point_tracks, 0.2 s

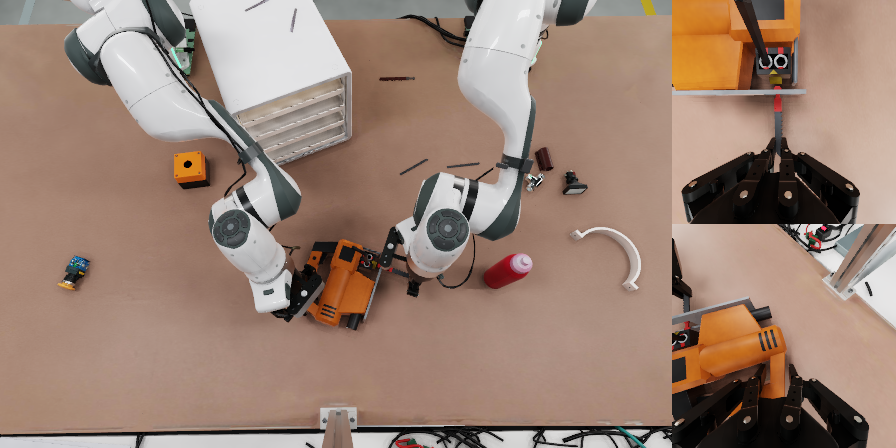R -69 190 954, 32 52 79, -60 76 -26, 41. L 193 130 988, 3 34 94, 34 -89 31, 11. Camera 1010, -1 -34 -94
0: (286.2, 283.4, 0.859)
1: (315.0, 293.5, 0.962)
2: (299.3, 314.1, 0.946)
10: (422.9, 264.8, 0.875)
11: (416.0, 270.7, 0.993)
12: (412.4, 282.5, 0.983)

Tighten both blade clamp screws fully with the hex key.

0: (287.4, 283.4, 0.860)
1: (315.3, 293.8, 0.964)
2: (299.8, 314.0, 0.948)
10: (421.4, 265.5, 0.875)
11: (413.3, 273.1, 0.992)
12: (411.0, 280.7, 0.985)
